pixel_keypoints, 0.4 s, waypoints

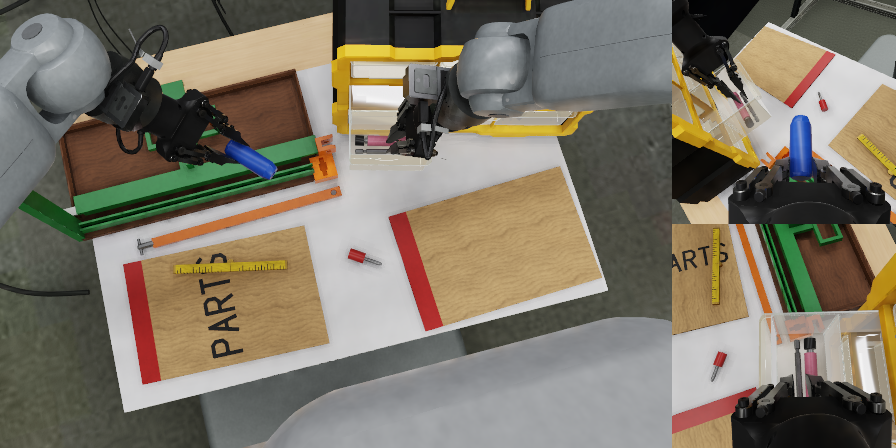R 80 -114 1088, -33 19 93, 0 -98 20, 17. L -130 -97 995, 57 24 79, -52 85 12, 26. Camera 1197, 0 -21 -98

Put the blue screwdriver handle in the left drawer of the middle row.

R595323452558387456557345457 L347347498409399498416380501
